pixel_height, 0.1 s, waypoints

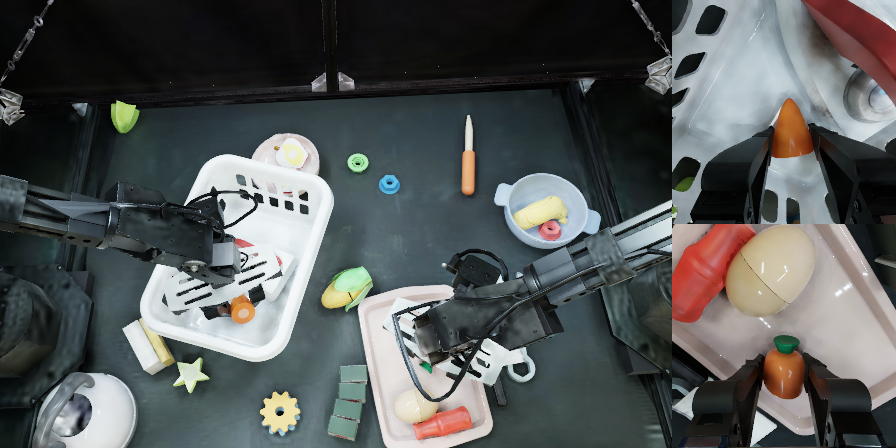R 120 774 177, 8 99 11, -86 1 51, 30. L -155 771 250, 4 100 5, 93 -6 35, 26. Camera 791, -2 90 44, 100 2 0

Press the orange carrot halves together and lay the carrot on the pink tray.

R434355020500500501491 L241306020500500500492
